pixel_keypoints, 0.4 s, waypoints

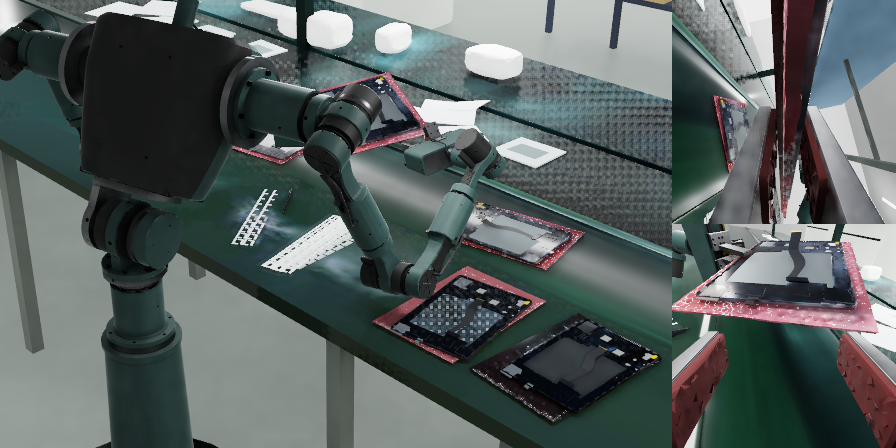R 177 -175 2364, -46 -23 86, 86 -36 37, 50. L -8 -250 2540, 98 2 -19, -10 -78 -62, 9. Base. Head 0 62. Camera 1126, 0 -88 -47

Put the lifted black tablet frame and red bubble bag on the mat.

R611393500568387500595371500 L411319516454328508454338506 E500501
